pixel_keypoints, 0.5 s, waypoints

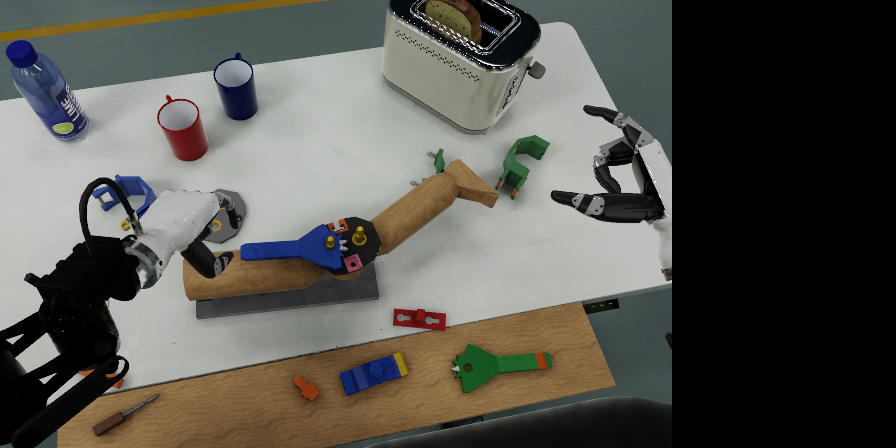R 258 -74 625, -92 -35 -17, 33 -94 11, 89, tips -59 104 179, -55 208 187, -64 126 142, -82 132 131, -102 138 120. L -140 23 765, 57 34 74, 9 -93 36, 34, tips 20 122 183, 21 192 193, 28 136 142, 50 141 136, 71 145 129. Camera 867, 0 -46 -89

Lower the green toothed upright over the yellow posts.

R824498514714525552729404552t500502500i497495503 L275498461367488454365555458t500501500m500500500r500500500
